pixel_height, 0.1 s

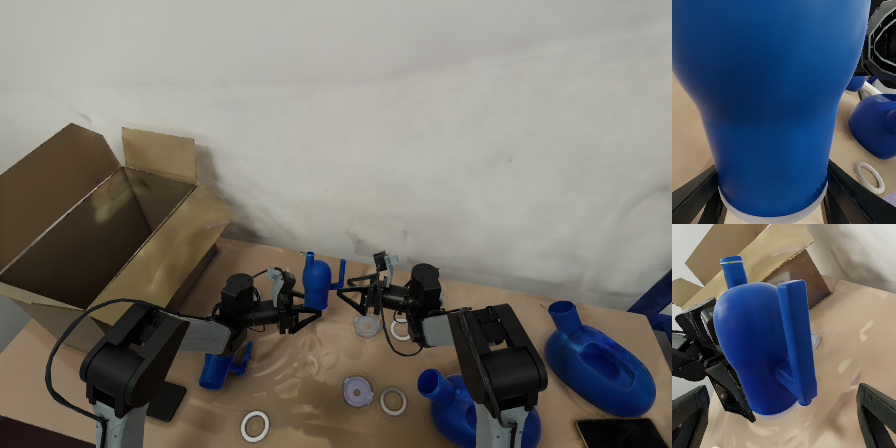R 26 718 472, -95 7 30, 27 63 73, 92. L -58 764 447, 95 19 23, 29 -44 -85, 56. Camera 864, 0 73 69, 100 0 0

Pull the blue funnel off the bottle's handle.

R346283165518496502501 L313307100500500500459
